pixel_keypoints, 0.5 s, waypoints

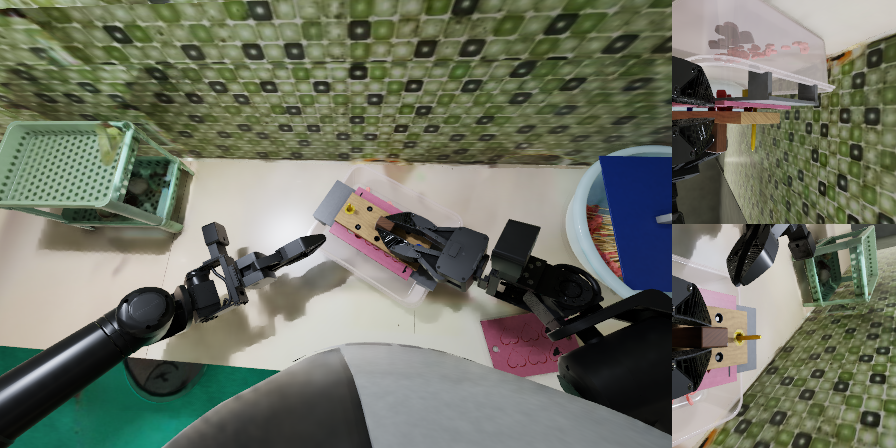R 90 4 462, -73 -36 59, 55 -82 18, 18. L -32 31 504, 89 -45 7, -6 -26 -96, 9. Camera 607, -6 -26 -96

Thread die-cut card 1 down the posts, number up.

R612545506545509508551497501 L430564500483522506485525495
